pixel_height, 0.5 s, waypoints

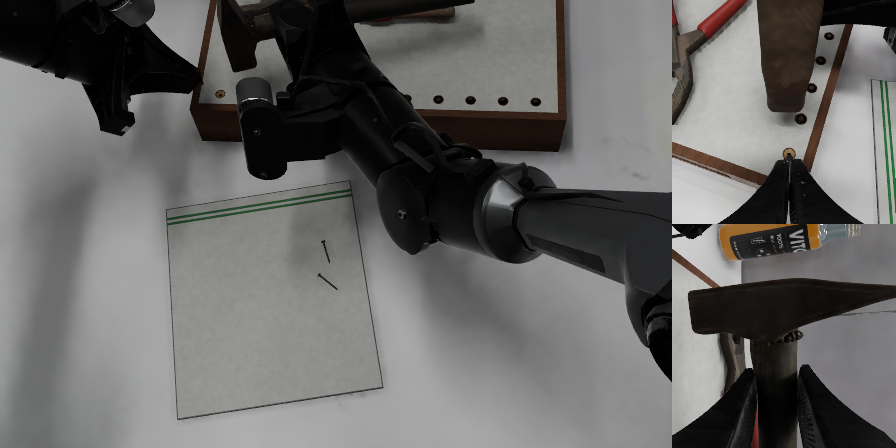R -89 585 472, -50 21 84, 4 -96 26, 21. L -184 620 455, 66 74 14, 22 -1 -97, 0. Camera 707, -8 89 45, 100 9 0

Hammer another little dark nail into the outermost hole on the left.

R290028122500500500479 L195079079500500500499
